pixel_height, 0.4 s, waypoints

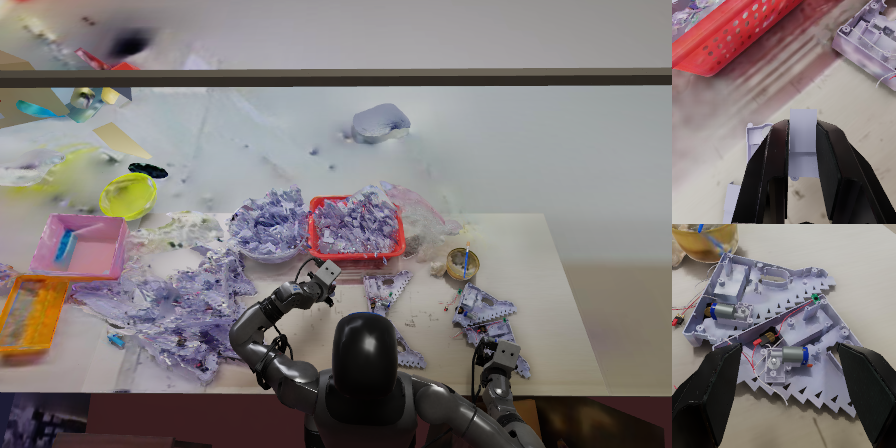R 418 1015 263, 31 46 83, 94 -1 -34, 58. L -24 1006 433, 39 76 51, 75 6 -66, 15. Camera 1102, -1 84 54, 100 1 0

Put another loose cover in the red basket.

R495344087500500500502 L338243135522450483485
